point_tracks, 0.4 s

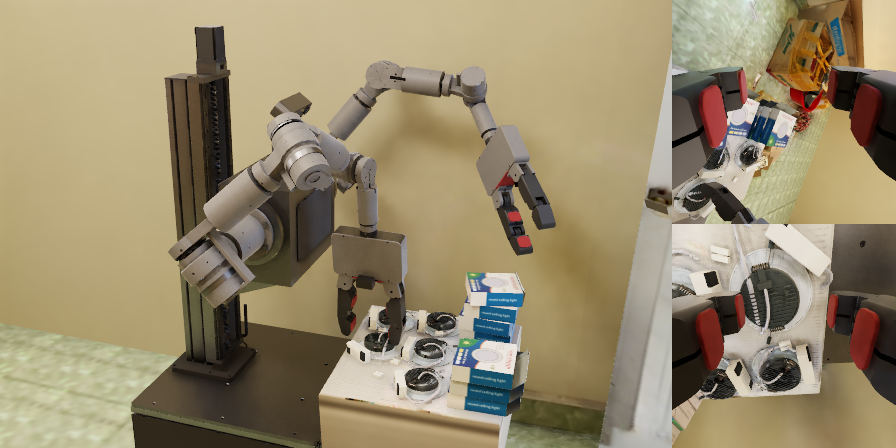R 93 274 1869, 5 88 47, -92 -14 36, 106. L 488 31 1809, 24 85 -47, 15 -51 -85, 106. Base. Camera 943, 0 -94 -34
0: (371.2, 292.3, 1.813)
1: (396.2, 336.5, 1.846)
2: (349.6, 327.2, 1.892)
10: (516.6, 196.3, 1.865)
11: (544.1, 223.6, 1.756)
12: (524.6, 249.1, 1.862)
base: (0.000, 0.000, 0.000)

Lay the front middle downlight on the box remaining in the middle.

0: (371.7, 293.7, 1.814)
1: (396.7, 337.9, 1.848)
2: (350.1, 328.5, 1.893)
10: (516.6, 196.2, 1.865)
11: (544.2, 223.5, 1.756)
12: (524.7, 249.0, 1.862)
base: (0.000, 0.000, -0.001)
